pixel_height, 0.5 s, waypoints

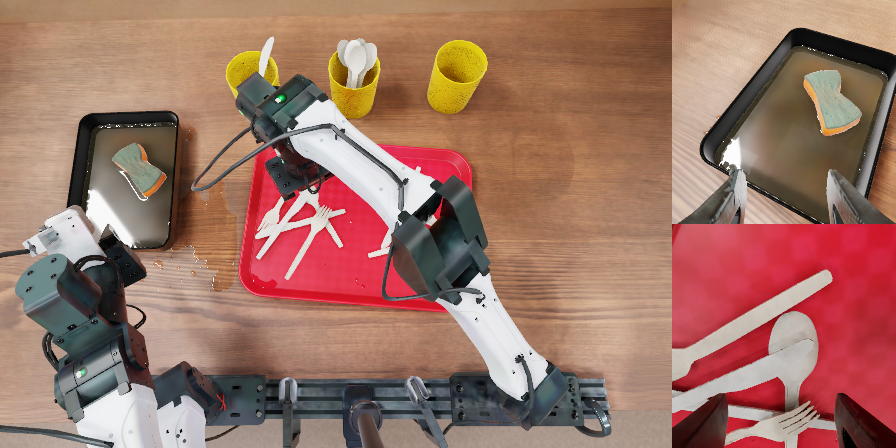R -60 728 295, 1 100 -1, 87 0 50, 52. L -350 627 170, -42 52 75, 87 0 49, 41. Camera 790, -1 96 29, 100 1 0

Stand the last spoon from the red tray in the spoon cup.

R306191017499501499501 L097240162500500500499
